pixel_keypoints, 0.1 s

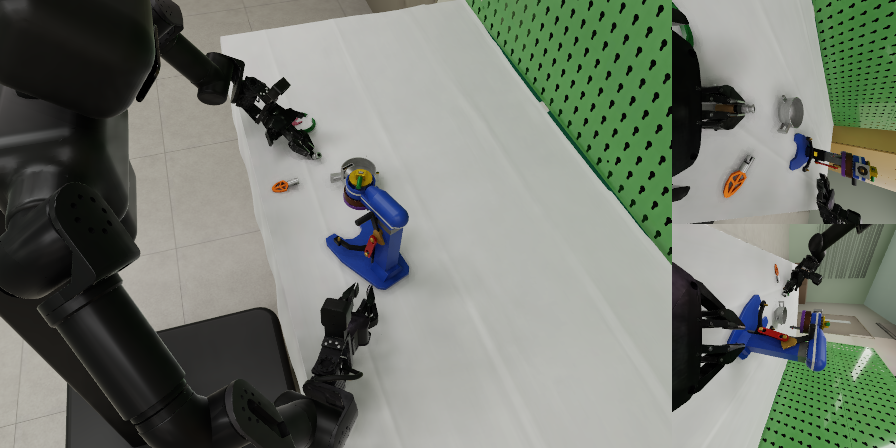R 55 141 1125, 32 -63 70, 94 15 -29, 21. L -78 -202 1455, 72 69 8, -56 65 -51, 13. Camera 1050, 0 -61 -79

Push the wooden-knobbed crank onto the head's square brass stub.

R509668500516599501538605499 L439341500468392502474385498
